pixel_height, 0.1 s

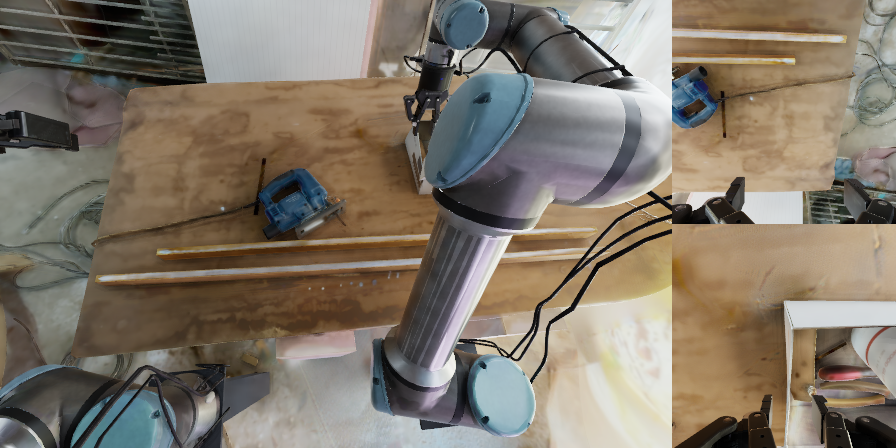R 265 635 568, 2 93 -38, 100 0 5, 39. L -388 345 265, -5 88 48, -100 -1 -8, 88. Camera 766, 4 91 41, 100 -4 0

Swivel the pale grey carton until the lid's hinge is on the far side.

R422131125500500500501
